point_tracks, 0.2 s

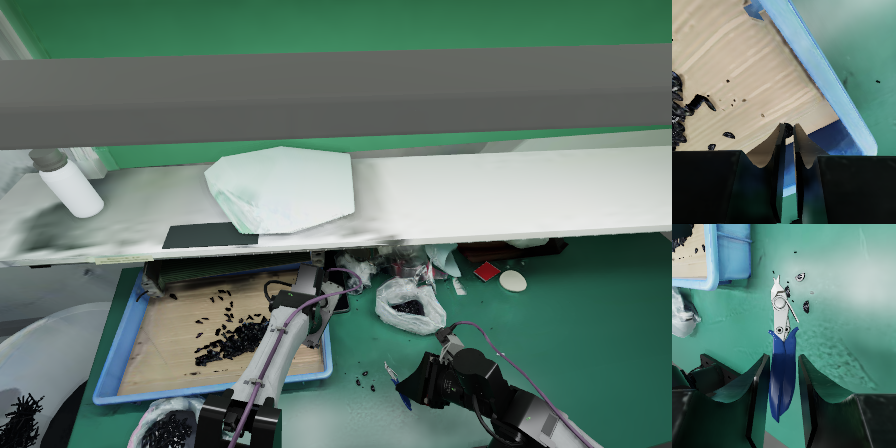R 155 364 701, -65 4 76, 71 38 59, 23. L -64 291 780, 13 45 89, 88 36 -31, 7. Camera 866, 0 -68 -73
0: (455.4, 408.2, 0.610)
1: (399.5, 385.5, 0.688)
2: (410.8, 387.0, 0.714)
10: (299.2, 334.2, 0.674)
11: (315.1, 343.2, 0.776)
12: (306.0, 338.1, 0.785)

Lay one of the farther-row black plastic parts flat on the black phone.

0: (460.6, 402.3, 0.609)
1: (406.8, 384.7, 0.693)
2: (412.2, 384.0, 0.705)
10: (313.0, 334.8, 0.657)
11: (324.4, 339.8, 0.764)
12: (316.8, 336.9, 0.769)
